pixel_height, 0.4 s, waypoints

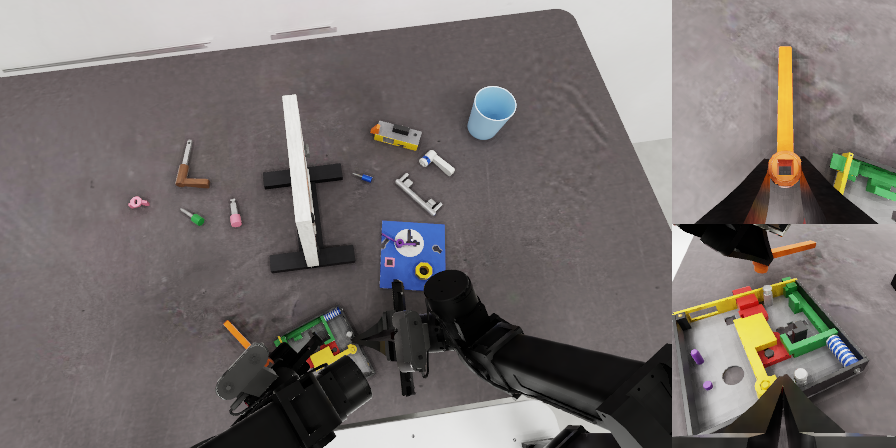R 31 720 69, -87 49 -4, -4 1 100, 0. L -119 709 32, -42 82 40, 68 0 73, 20. Camera 747, -1 94 35, 100 1 0

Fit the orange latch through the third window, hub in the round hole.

R360339024501501499500 L255359156496483475480
